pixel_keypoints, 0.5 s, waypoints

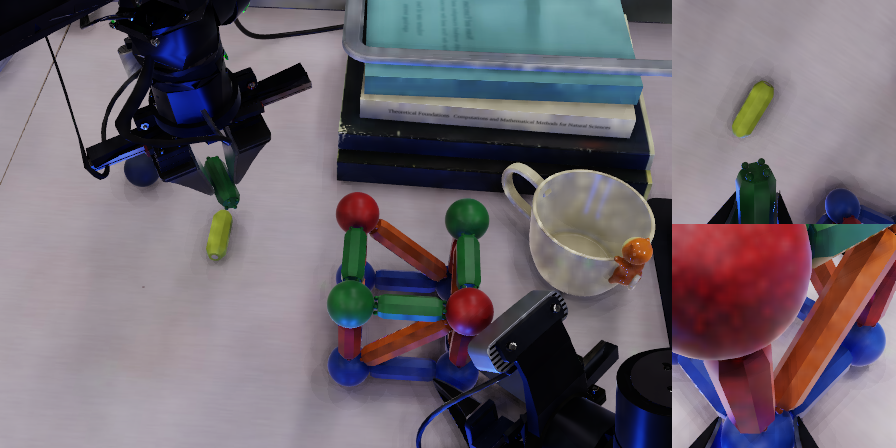R 98 118 669, -62 -29 73, 74 -52 43, 34. L -92 -36 690, 7 54 84, 91 -38 17, 17. Camera 609, 0 -64 -77

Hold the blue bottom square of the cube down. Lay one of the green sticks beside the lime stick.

R755837500617737511635715489 L322321581358474556334475565
